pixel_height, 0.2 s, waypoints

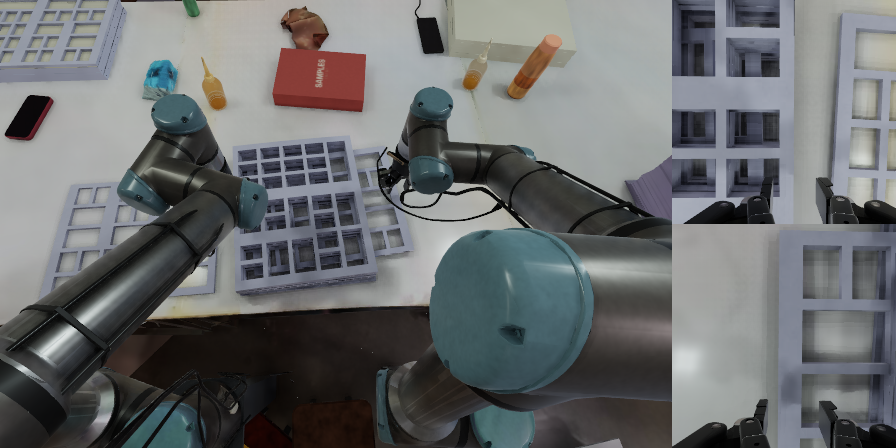R 192 758 426, -1 100 -2, -99 -2 -17, 45. L -249 714 351, -1 100 -3, -99 -1 -15, 38. Camera 818, 3 92 38, 100 -3 0

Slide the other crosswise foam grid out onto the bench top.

R398189057500500500501 L231203103500500500499
